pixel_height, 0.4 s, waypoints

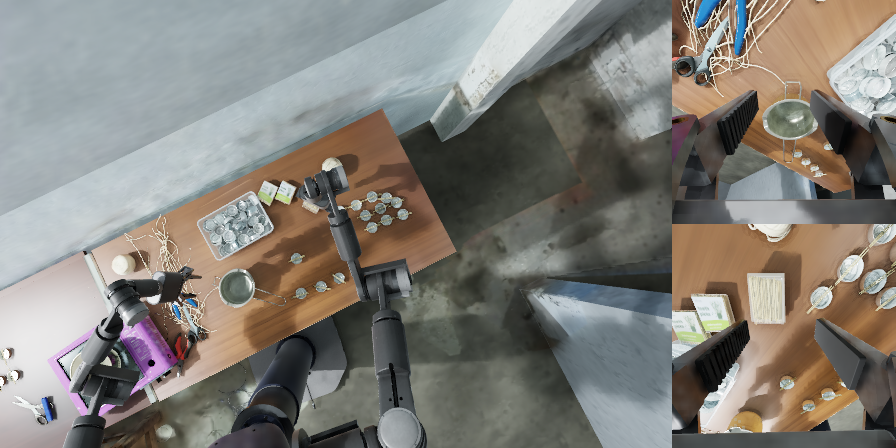R -65 1306 165, 0 100 1, 90 0 -43, 67. L -457 1273 -106, 21 98 -6, 27 0 96, 54. Camera 1431, 0 100 7, 100 0 0

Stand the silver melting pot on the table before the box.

R317204126500500500501 L194286157500500500502
